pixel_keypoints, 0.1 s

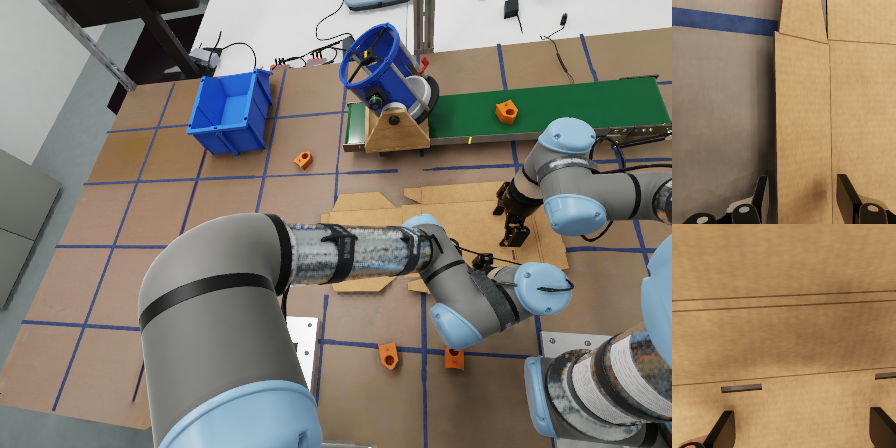R 407 15 853, 3 53 85, -7 85 -53, 88. L 322 145 801, 5 17 98, -1 -99 17, 50. Camera 859, -22 -41 -89

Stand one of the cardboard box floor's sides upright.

R683467500659482500667537500 L658592502636570501638611502
